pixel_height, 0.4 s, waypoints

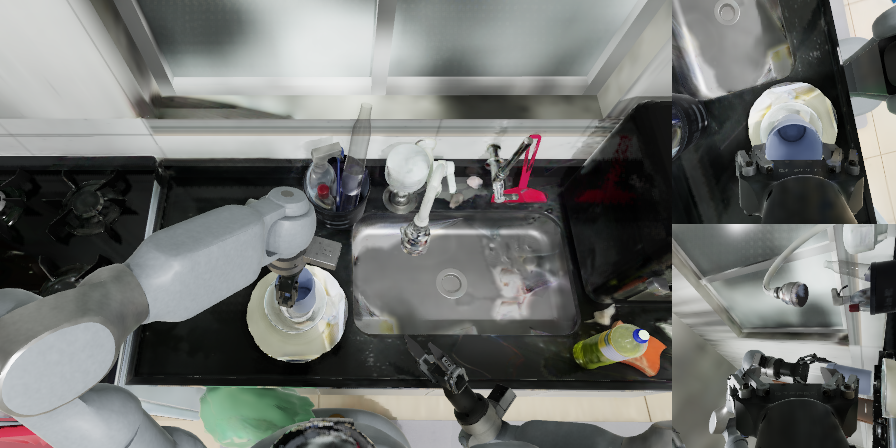R 145 919 174, -59 -50 63, -37 86 34, 86. L -91 926 286, -1 100 0, -25 0 -97, 78. Camera 1132, -1 91 42, 100 1 0

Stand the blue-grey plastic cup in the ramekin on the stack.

R418341213500500500499 L293286201503502507459
